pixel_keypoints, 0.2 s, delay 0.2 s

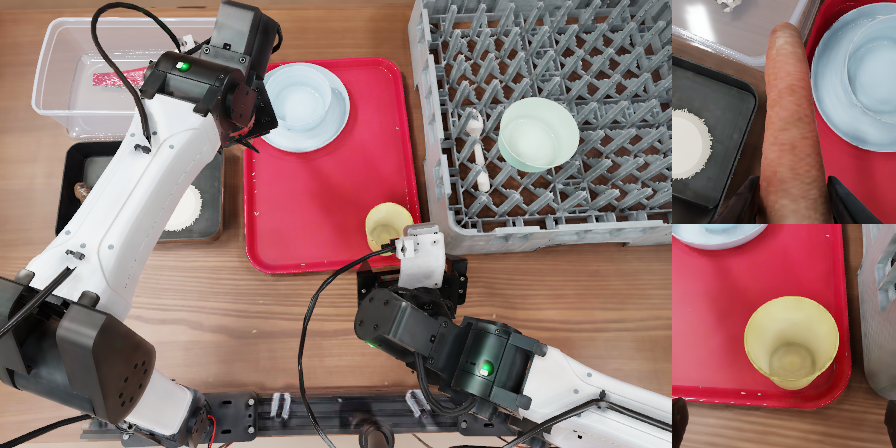R 90 51 655, -12 -52 84, 99 -11 7, 95. L -144 -146 666, -17 -13 98, 93 -35 11, 32. Camera 783, 0 -30 -95

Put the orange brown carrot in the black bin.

R578639541521551532603539521 L341353501362363499348370504
